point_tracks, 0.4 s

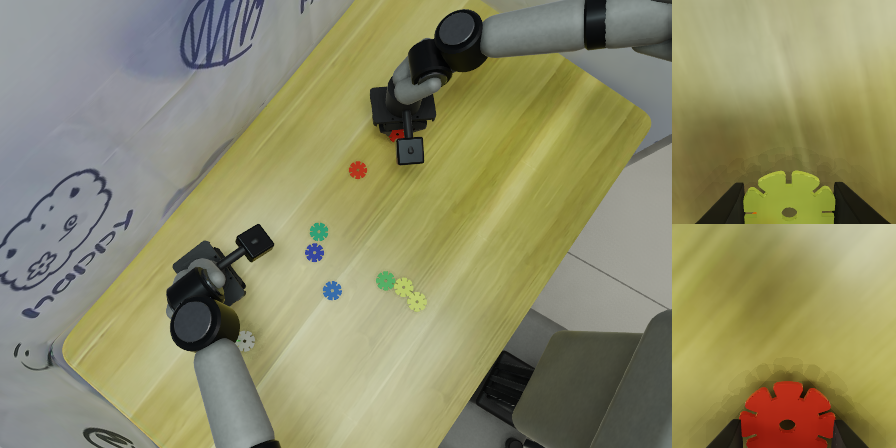R 111 -170 903, 2 30 95, -100 8 0, 32. L -181 94 827, 8 14 99, 61 78 -16, 31. Camera 875, 0 -19 -98
0: (404.9, 92.4, 0.789)
1: (412.1, 128.0, 0.903)
2: (383.5, 130.4, 0.903)
10: (200.9, 278.8, 0.709)
11: (234.7, 293.5, 0.823)
12: (216.8, 268.8, 0.831)

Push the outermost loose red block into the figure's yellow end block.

0: (399.5, 93.7, 0.757)
1: (408.4, 133.9, 0.869)
2: (380.5, 133.4, 0.872)
10: (209.9, 289.5, 0.685)
11: (236.5, 289.3, 0.803)
12: (229.5, 279.1, 0.805)
